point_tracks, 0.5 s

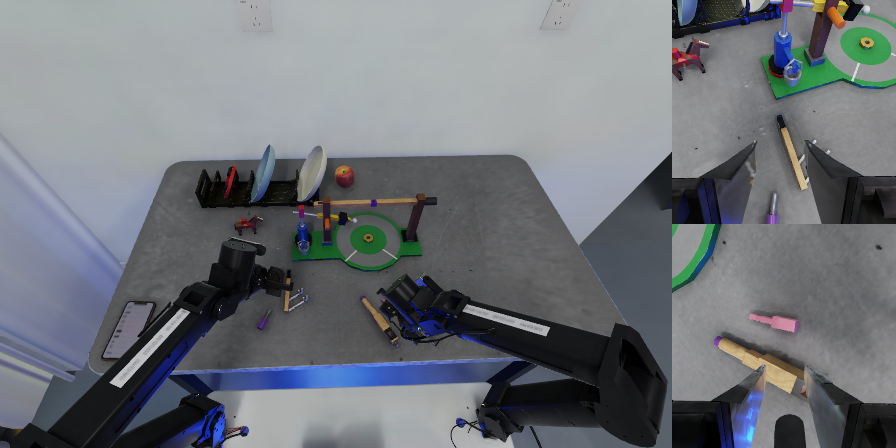R 148 228 809, -16 27 95, 72 69 -8, 30. L -159 110 768, 19 -7 98, 96 21 -18, 37. Camera 832, 1 -63 -78
0: (415.1, 317.4, 0.695)
1: (388.8, 309.9, 0.811)
2: (403.9, 324.5, 0.807)
10: (243.7, 284.4, 0.651)
11: (279.2, 274.3, 0.764)
12: (256.6, 268.6, 0.773)

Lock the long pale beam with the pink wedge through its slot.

0: (417.9, 311.6, 0.693)
1: (395.6, 305.2, 0.812)
2: (404.8, 324.9, 0.800)
10: (243.8, 284.2, 0.651)
11: (279.4, 274.2, 0.764)
12: (256.5, 268.5, 0.774)
